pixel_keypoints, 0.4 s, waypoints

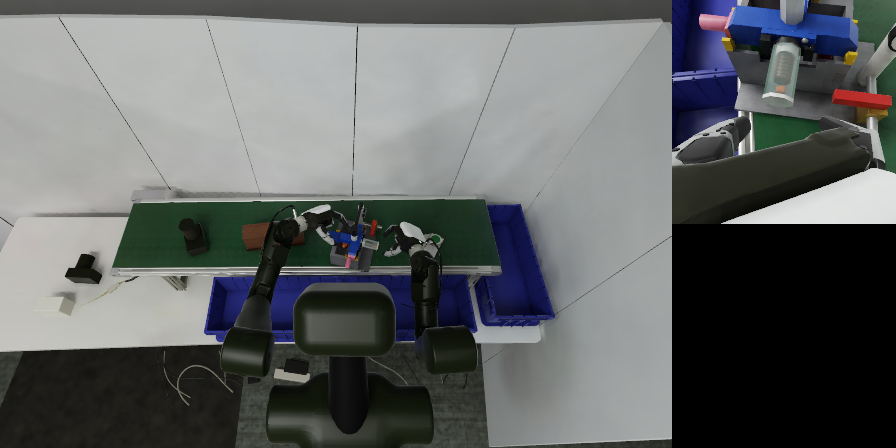R 176 72 1315, -65 33 68, 10 -85 51, 61, tips -8 108 175, -8 187 179, -15 118 112, -34 121 109, -54 124 107. L 13 38 1281, 67 68 28, 50 -70 51, 72, tips 6 109 172, 9 199 173, 20 125 109, 38 127 108, 58 129 106. Camera 1270, -2 -51 -86

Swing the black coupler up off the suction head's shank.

R579524506547545499551521498 L480480500511500502496533498t500501500i500499500
